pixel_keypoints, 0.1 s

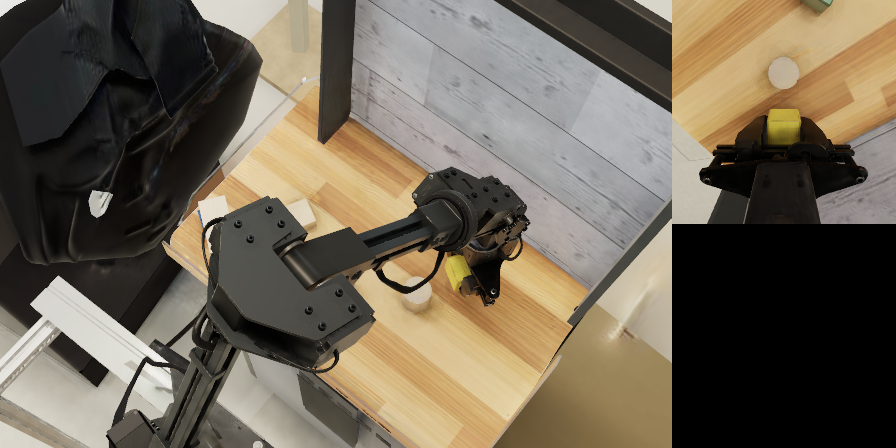R 130 44 879, 0 38 93, -32 -88 36, 29. Camera 882, 0 -39 -92

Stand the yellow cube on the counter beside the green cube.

R624483492611566499602541487
